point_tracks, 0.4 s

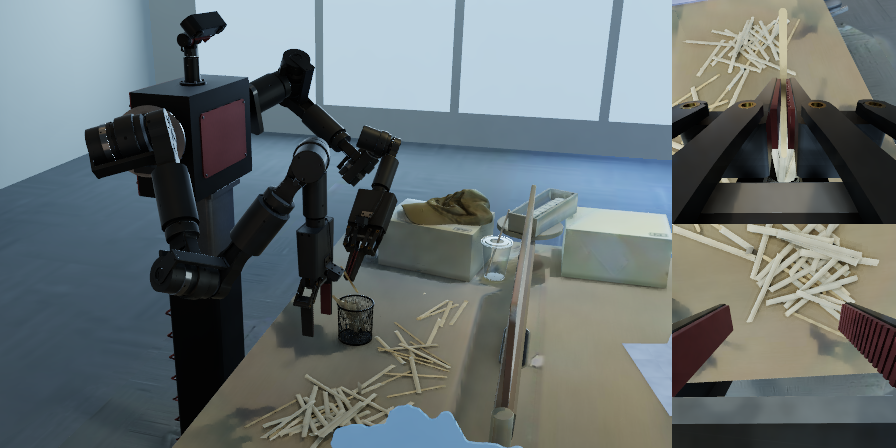R -37 203 1497, 1 93 36, -36 34 -87, 86. L 34 114 1729, -32 85 -42, -90 -14 40, 5. Camera 885, 0 -94 -34
0: (316.4, 270.6, 1.454)
1: (327.1, 313.2, 1.543)
2: (307.3, 337.3, 1.451)
10: (366.0, 229.2, 1.779)
11: (345.6, 272.4, 1.734)
12: (355.3, 274.1, 1.724)

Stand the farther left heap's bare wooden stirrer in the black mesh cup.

0: (316.4, 270.6, 1.454)
1: (327.2, 313.2, 1.543)
2: (307.3, 337.3, 1.451)
10: (366.3, 238.2, 1.797)
11: (346.2, 280.3, 1.747)
12: (354.4, 281.8, 1.739)
